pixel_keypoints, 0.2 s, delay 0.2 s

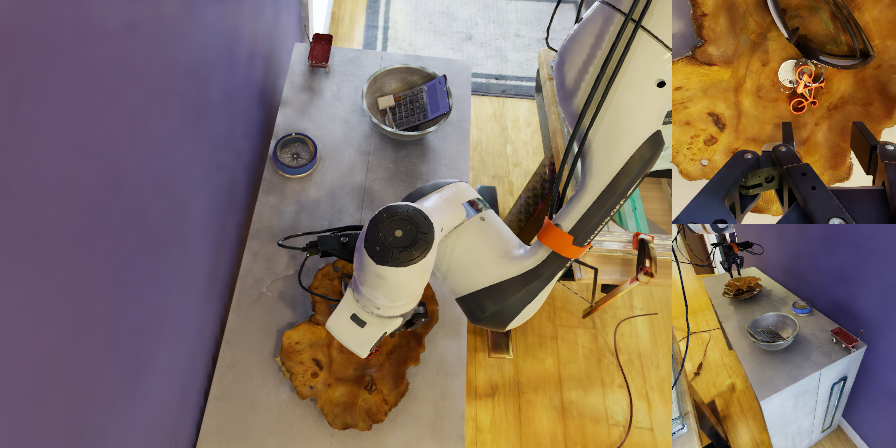R 65 174 790, 0 48 88, 99 -9 5, 46. Camera 899, 0 -45 -89

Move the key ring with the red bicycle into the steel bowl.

R545635521521669520557665519
